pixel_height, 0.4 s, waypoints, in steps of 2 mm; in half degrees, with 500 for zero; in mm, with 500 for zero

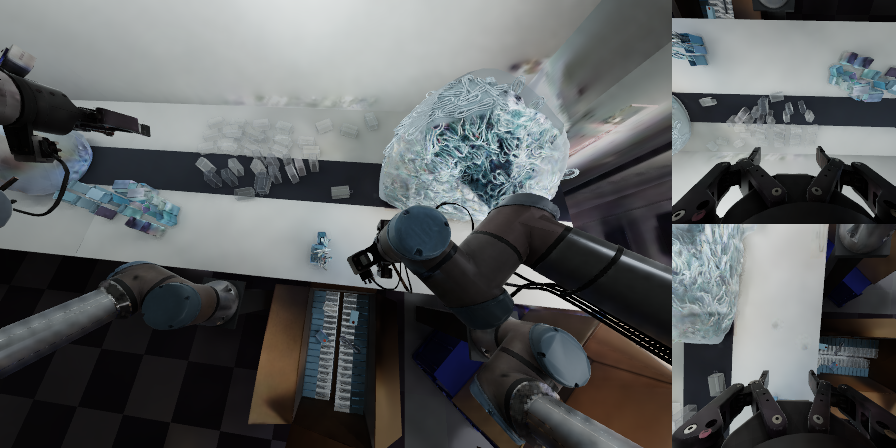R 92 577 111, -4 99 10, -5 10 -99, 66. L -488 346 350, 6 88 48, -100 2 9, 88. Camera 1432, -5 95 32, 100 5 0

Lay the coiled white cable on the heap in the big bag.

R407296413502505510501
